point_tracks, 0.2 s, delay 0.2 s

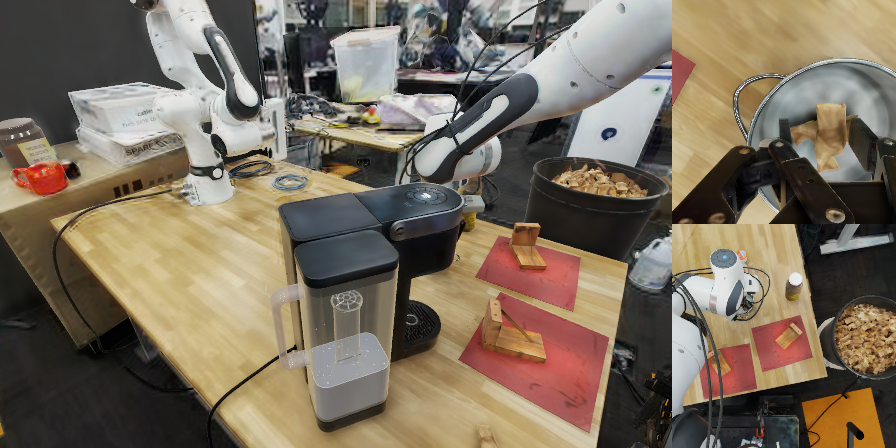R 253 74 867, 4 92 39, -100 1 7, 48. Camera 542, -2 -87 -50
0: (437.0, 209.1, 0.820)
1: (446.6, 252.3, 0.864)
2: (420.0, 252.4, 0.869)

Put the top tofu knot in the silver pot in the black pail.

0: (433.5, 210.9, 0.827)
1: (441.5, 253.7, 0.873)
2: (416.6, 253.2, 0.878)
